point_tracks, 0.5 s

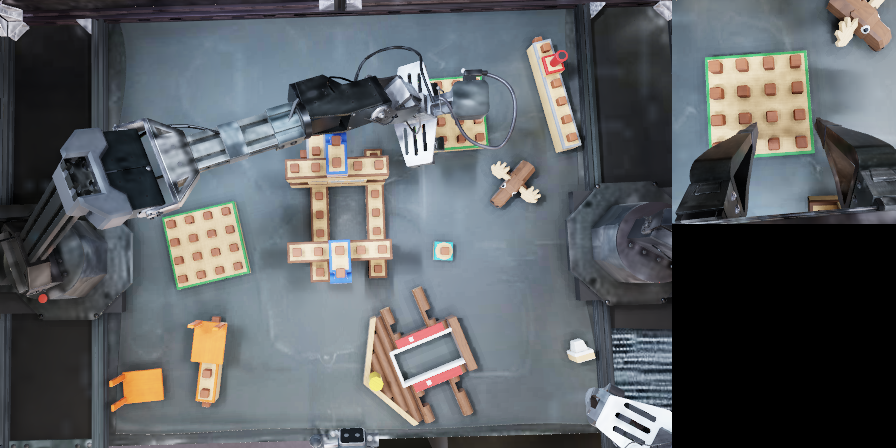R 370 243 649, 1 7 100, 88 48 -4, 57. L 167 -162 811, 57 1 82, 7 100 -6, 56. Camera 856, -1 -7 -100
0: (677.4, 440.7, 0.529)
1: (589.1, 392.9, 0.651)
2: (641.8, 421.8, 0.647)
10: (403.9, 112.0, 0.712)
11: (438.9, 149.0, 0.809)
12: (434.9, 103.6, 0.813)

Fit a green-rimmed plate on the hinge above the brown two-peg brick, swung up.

0: (677.4, 440.7, 0.530)
1: (588.9, 392.8, 0.651)
2: (642.2, 422.1, 0.647)
10: (411.1, 114.9, 0.724)
11: (444.4, 151.4, 0.821)
12: (440.2, 106.1, 0.826)
